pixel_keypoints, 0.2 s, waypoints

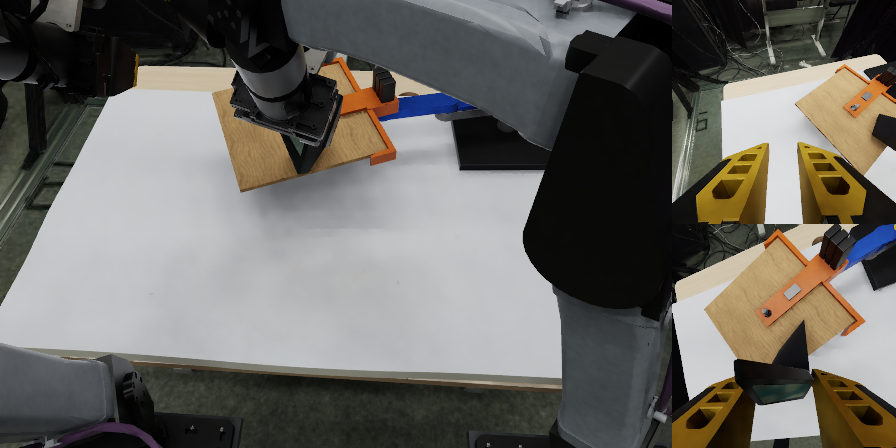R -48 -119 544, 4 11 99, 94 33 -8, 47. L -253 -182 545, 26 -20 94, 95 24 -21, 23. Camera 556, -3 -58 -81

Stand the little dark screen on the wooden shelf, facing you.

R439255474437300480481325483 L191242500300269499264259501
